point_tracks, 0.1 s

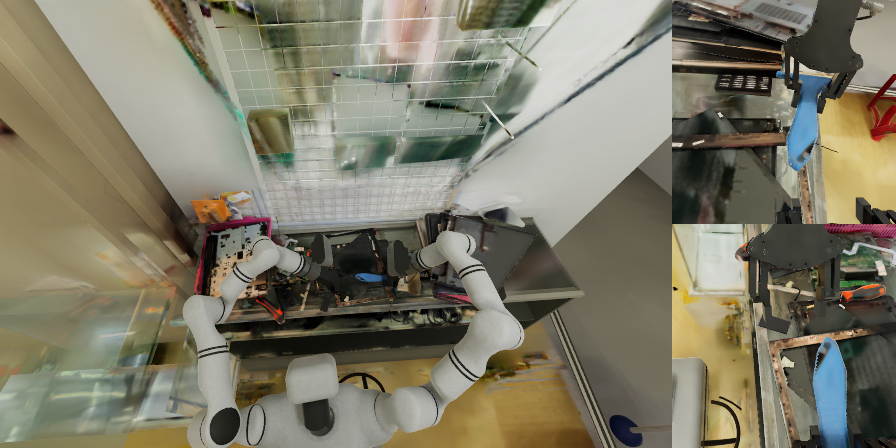R 160 186 939, -43 42 80, 4 -87 49, 28. L 29 205 928, 66 41 63, 12 77 -63, 54. Camera 1022, -3 -63 -78
0: (404.8, 267.9, 0.844)
1: (383.1, 285.1, 0.928)
2: (382.5, 271.7, 0.951)
10: (320.1, 274.1, 0.853)
11: (346.1, 294.7, 0.905)
12: (343.1, 274.9, 0.951)

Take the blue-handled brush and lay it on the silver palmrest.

0: (401.3, 269.1, 0.848)
1: (379.9, 282.7, 0.937)
2: (379.4, 277.0, 0.947)
10: (319.9, 271.6, 0.839)
11: (346.3, 292.9, 0.891)
12: (343.3, 272.8, 0.938)
